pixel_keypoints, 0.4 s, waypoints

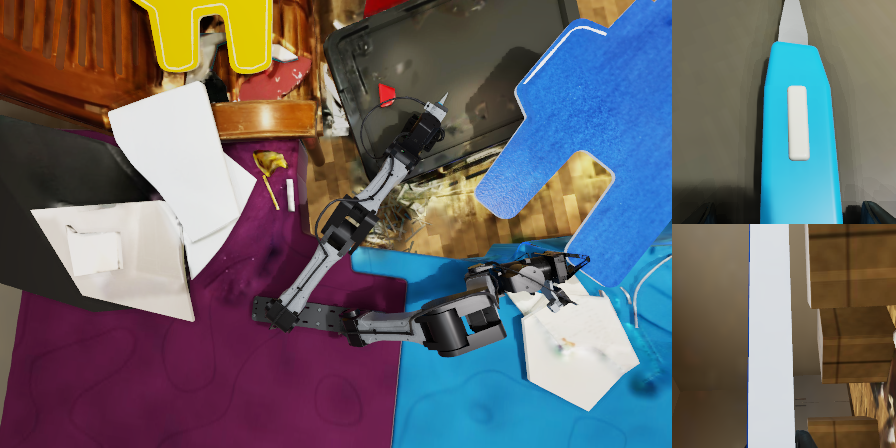R 591 87 775, 97 -22 -8, 9 1 100, 10. L 281 -311 994, 45 -62 65, 84 53 -8, 48. Camera 951, -5 -6 -100

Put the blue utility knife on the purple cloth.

R693569500746555507741553494 L580377508601360507582343507
